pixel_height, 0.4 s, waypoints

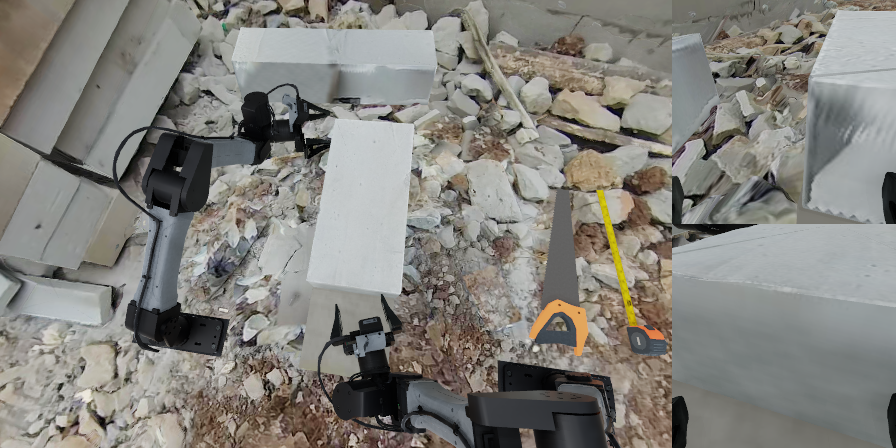R 3 691 55, -20 18 96, 98 -2 21, 98. L -73 694 518, 98 13 12, 13 -2 -99, 97. Camera 831, -7 94 33, 100 7 0

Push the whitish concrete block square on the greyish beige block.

R366290146501510500501 L329127141501500500501
